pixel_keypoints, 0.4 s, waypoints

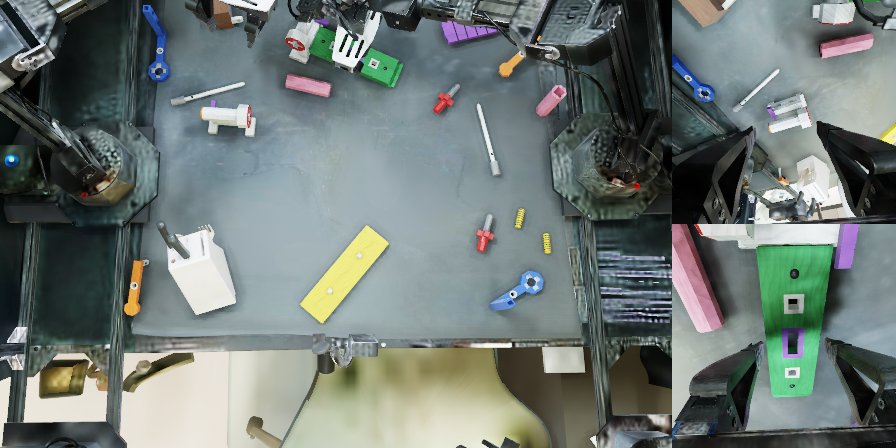R 38 -332 1089, -7 13 99, 38 -91 15, 63. L -174 -316 930, -6 34 94, 92 39 -8, 62. Camera 1039, -1 -18 -98

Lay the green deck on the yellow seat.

R526206510511278509526224509 L387141500
